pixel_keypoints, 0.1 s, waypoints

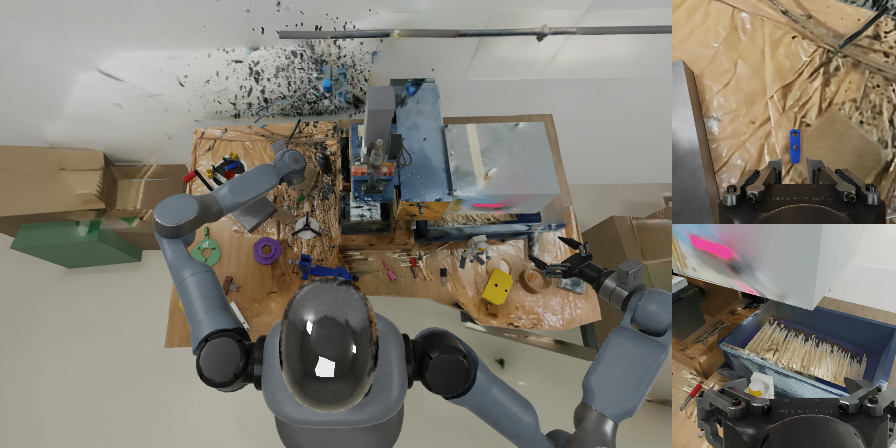R 567 61 1040, -40 -43 81, 87 -46 18, 103. L -177 -165 1385, -14 2 99, 90 -41 14, 27. Camera 1283, -1 -36 -93

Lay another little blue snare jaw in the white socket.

L453427506460429506445439505
